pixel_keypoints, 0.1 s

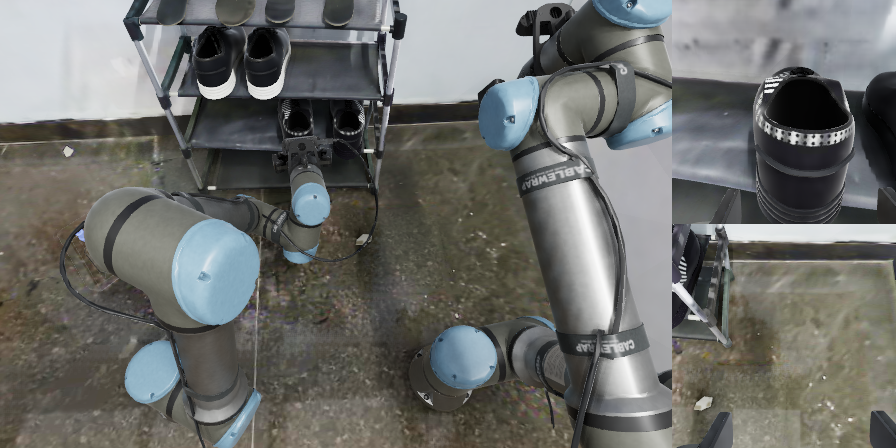R 326 -219 724, -3 9 100, 100 -7 3, 88. L -94 -202 1017, -14 -56 81, 99 -13 8, 87. Camera 993, 0 -55 -84

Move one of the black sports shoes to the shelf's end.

R705285500 L467412509486380508443387508
